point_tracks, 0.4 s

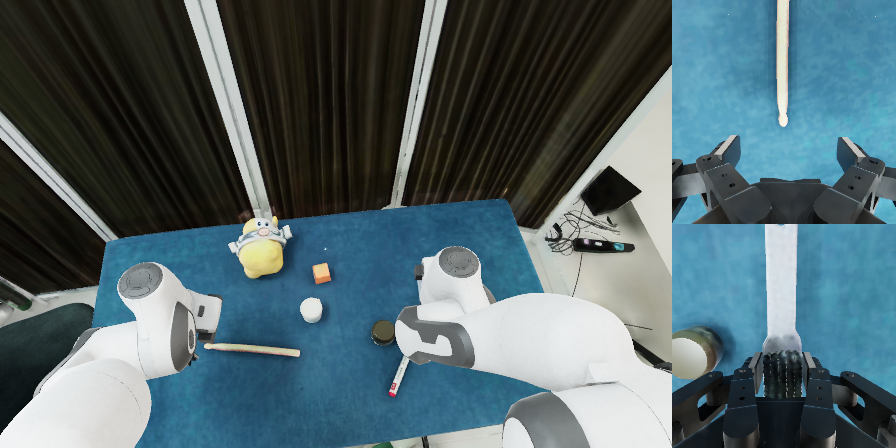R 222 234 1050, 2 52 86, 100 -2 -1, 34. L -307 249 982, 1 49 87, -8 87 -49, 85. Camera 1110, -1 -49 -87
0: (437.9, 304.3, 0.947)
1: (417.8, 322.6, 1.051)
2: (440.6, 322.2, 1.050)
10: (181.4, 319.7, 0.877)
11: (192.7, 360.0, 0.956)
12: (203.5, 313.2, 1.007)

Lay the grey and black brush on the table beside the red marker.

0: (449.0, 314.2, 0.964)
1: (434.3, 330.0, 1.069)
2: (442.5, 328.9, 1.070)
10: (181.5, 319.6, 0.877)
11: (192.7, 359.9, 0.956)
12: (203.5, 313.0, 1.007)
